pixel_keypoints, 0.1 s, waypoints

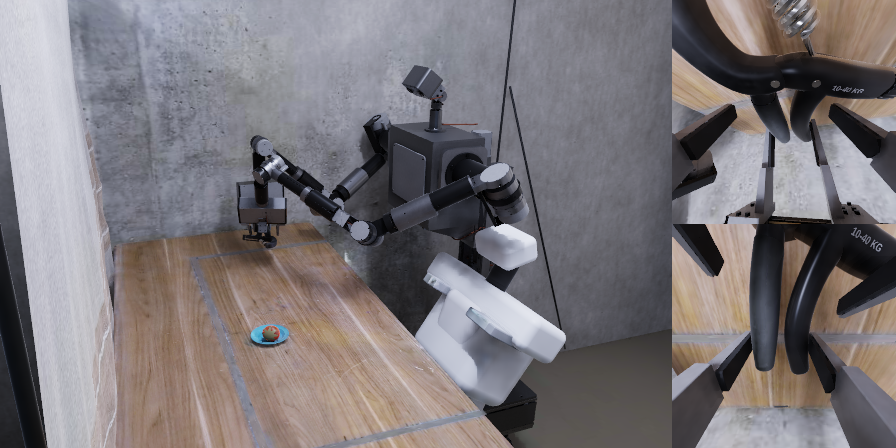R -254 11 2035, 0 94 35, -95 11 -30, 45. L -241 27 1994, -6 58 82, -100 -1 -7, 82. Camera 809, 0 -94 -34

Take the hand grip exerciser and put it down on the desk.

R425463508429511504423512511 L434468460420502462451501462
